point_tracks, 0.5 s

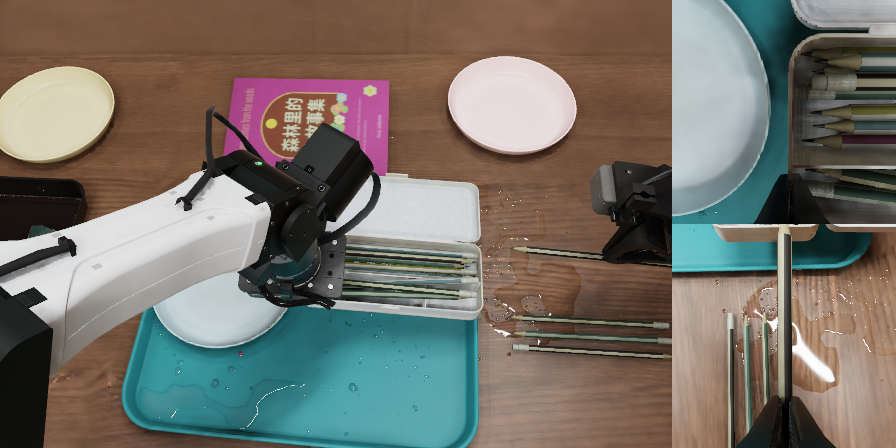R 292 31 660, -46 41 79, 12 -85 51, 6. L -39 64 710, 4 31 95, 100 7 -6, 2. Camera 729, -4 -52 -85
0: (724.4, 203.5, 0.566)
1: (617.4, 264.5, 0.654)
2: (614.7, 242.8, 0.667)
10: (290.3, 252.9, 0.595)
11: (311.2, 281.9, 0.709)
12: (291.7, 280.4, 0.710)

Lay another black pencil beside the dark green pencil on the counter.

0: (701.3, 244.4, 0.638)
1: (610.5, 296.8, 0.726)
2: (607.8, 279.5, 0.738)
10: (290.5, 253.0, 0.595)
11: (310.3, 281.8, 0.709)
12: (292.6, 280.5, 0.710)
